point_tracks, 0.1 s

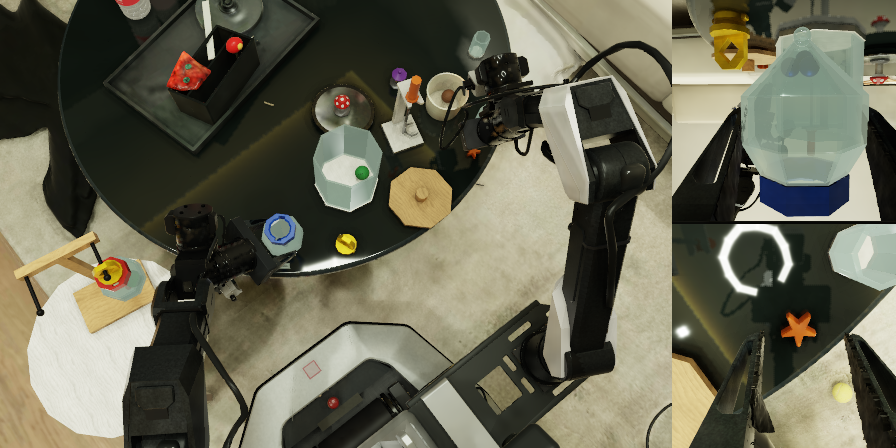R 268 -163 1025, -6 1 100, 97 -22 6, 43. L -95 21 930, 65 -31 69, -61 -76 23, 66. Camera 992, 0 -29 -96
0: (501.8, 124.8, 0.905)
1: (462.5, 140.6, 1.023)
2: (494.6, 133.7, 1.027)
10: (224.6, 261.8, 0.847)
11: (265.9, 217.5, 0.940)
12: (295.4, 256.1, 0.920)

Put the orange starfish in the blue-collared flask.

0: (499.7, 126.3, 0.909)
1: (461.1, 143.5, 1.027)
2: (492.4, 136.5, 1.031)
10: (224.6, 261.7, 0.847)
11: (268.3, 220.5, 0.938)
12: (292.8, 252.7, 0.921)
